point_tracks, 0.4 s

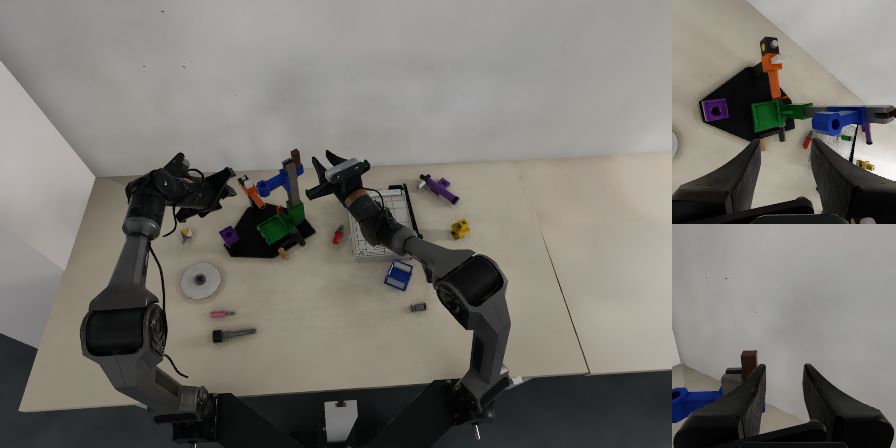R -32 -152 941, -54 -72 43, 84 -46 29, 30. L -259 -61 923, 31 1 95, 76 -61 -25, 41. Camera 992, 0 -53 -85
0: (351.1, 194.6, 0.890)
1: (313.4, 163.6, 0.934)
2: (331.4, 154.9, 0.949)
10: (189.2, 193.3, 0.809)
11: (232.8, 189.1, 0.916)
12: (214.6, 205.6, 0.931)

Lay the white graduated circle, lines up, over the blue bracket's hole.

0: (380.4, 187.2, 0.847)
1: (343.0, 159.4, 0.912)
2: (362.0, 151.8, 0.924)
10: (182.9, 201.6, 0.843)
11: (224.5, 197.3, 0.953)
12: (207.8, 219.4, 0.962)
